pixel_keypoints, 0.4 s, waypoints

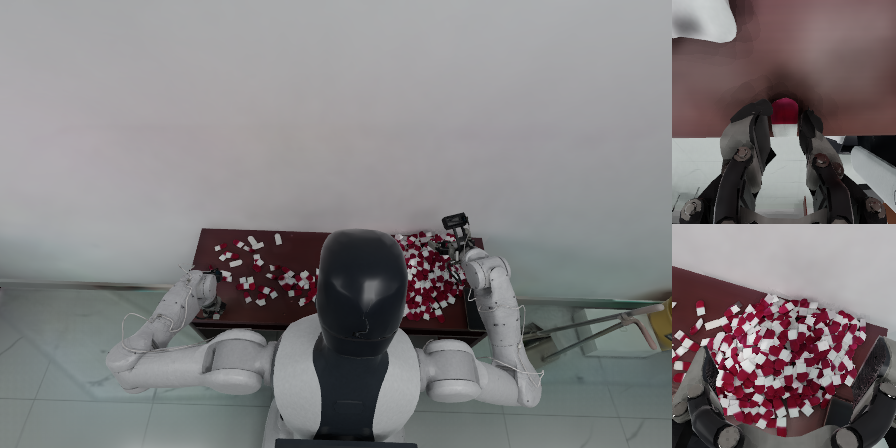R 365 45 1267, -22 -37 90, 96 -23 14, 120. L -446 328 1421, -2 52 85, 100 4 0, 22. Camera 1403, 3 -53 -85

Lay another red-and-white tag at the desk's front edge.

L375609494390627494376627493
